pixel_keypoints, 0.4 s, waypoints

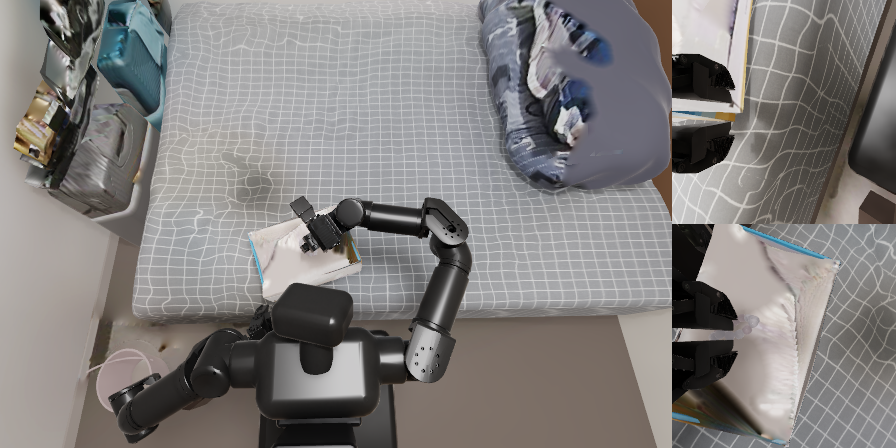R -85 69 1192, -22 19 96, 79 -54 29, 12. L -237 299 1278, -4 -21 98, -95 31 3, 23. Camera 1360, 0 -36 -93

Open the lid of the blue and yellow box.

R510502516499518513502513511 L431635514431614512439611513
